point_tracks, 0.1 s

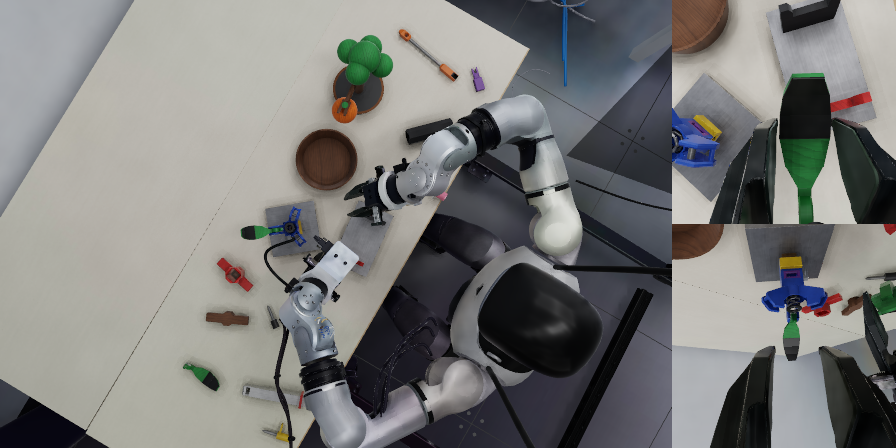R 27 -34 902, -67 20 72, 15 98 -13, 25. L -4 67 957, 33 -41 85, 77 64 0, 27. Camera 1083, 0 -4 -100
0: (402.4, 188.3, 0.816)
1: (349.3, 192.6, 0.905)
2: (353.3, 217.3, 0.899)
10: (310.2, 292.4, 0.855)
11: (343.6, 267.3, 0.957)
12: (324.4, 251.4, 0.957)

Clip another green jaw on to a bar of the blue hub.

0: (402.4, 188.4, 0.816)
1: (349.4, 192.8, 0.905)
2: (353.4, 217.3, 0.899)
10: (301.0, 276.7, 0.846)
11: (333.9, 244.1, 0.942)
12: (318.3, 233.1, 0.941)
